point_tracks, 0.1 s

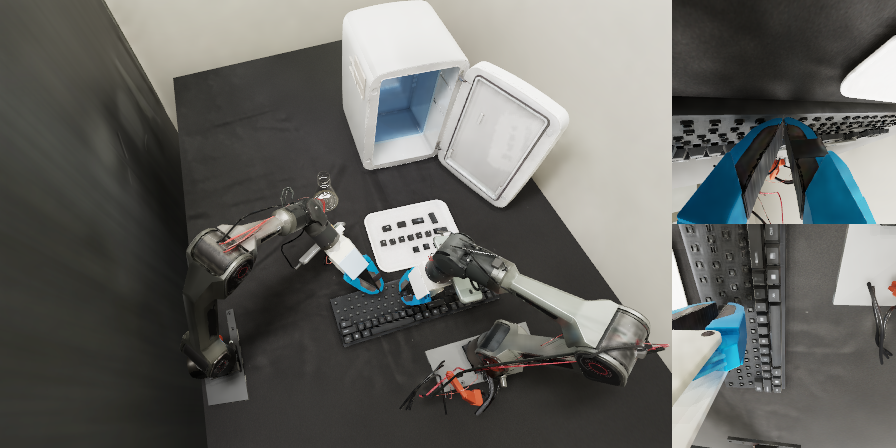R 181 177 923, -4 44 89, 27 87 -42, 13. L 109 170 958, 57 68 45, 72 -68 11, 0. Camera 955, -2 -48 -88
0: (417.7, 278.2, 0.815)
1: (404.0, 286.6, 0.929)
2: (408.5, 298.7, 0.916)
10: (351.8, 259.1, 0.904)
11: (379.3, 285.1, 0.959)
12: (374.0, 290.3, 0.957)

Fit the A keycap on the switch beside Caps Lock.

0: (398.3, 299.7, 0.790)
1: (386.4, 307.3, 0.902)
2: (390.3, 318.4, 0.890)
10: (351.8, 262.6, 0.920)
11: (377.5, 288.3, 0.978)
12: (372.3, 293.4, 0.975)
